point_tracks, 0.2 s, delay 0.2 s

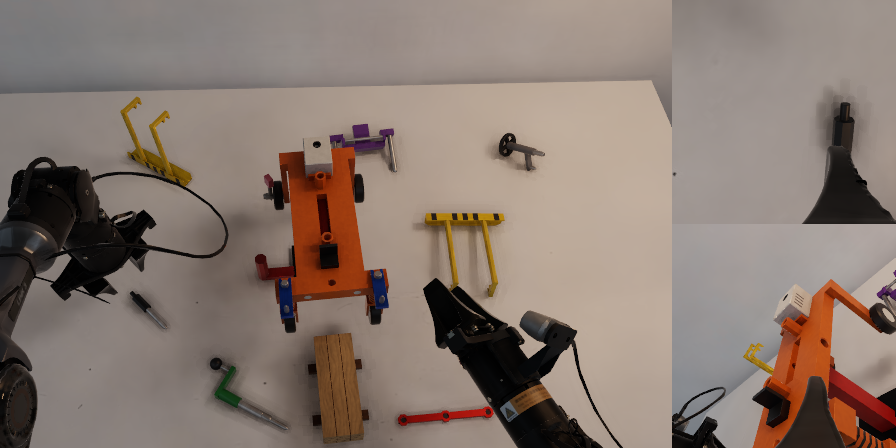R 128 81 697, -44 -72 53, 57 24 79, 50. L -290 68 827, 0 45 89, 69 -65 33, 39. Camera 813, 0 -54 -84
0: (510.6, 385.3, 0.633)
1: (434.4, 290.3, 0.669)
2: (460.4, 299.2, 0.725)
10: (90.3, 236.4, 0.720)
11: (139.5, 259.8, 0.837)
12: (104.6, 289.4, 0.817)

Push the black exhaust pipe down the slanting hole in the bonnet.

0: (510.6, 385.2, 0.633)
1: (434.3, 290.2, 0.669)
2: (460.5, 299.1, 0.725)
10: (92.1, 239.2, 0.729)
11: (141.5, 264.4, 0.844)
12: (107.6, 293.1, 0.825)
